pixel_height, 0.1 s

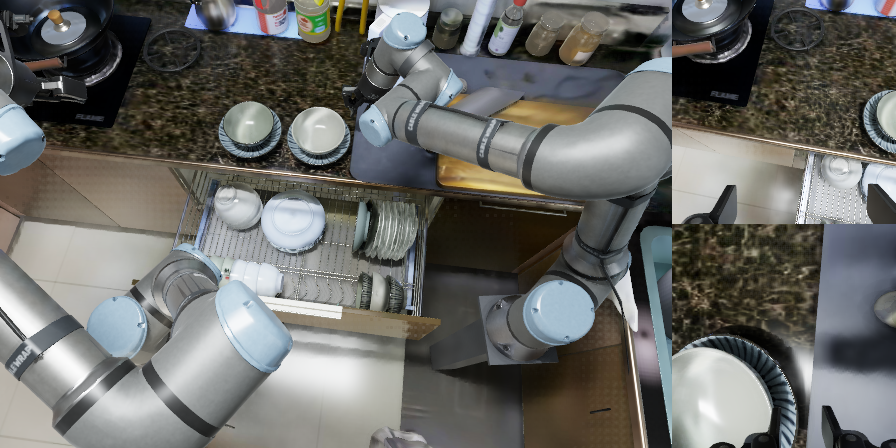R 68 936 688, -24 97 9, 97 24 -4, 31. L -488 636 494, -4 88 47, 100 1 6, 88. Camera 1050, 1 93 37, 100 -1 0

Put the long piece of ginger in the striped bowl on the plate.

R385098106519534478512 L058099415500500500501
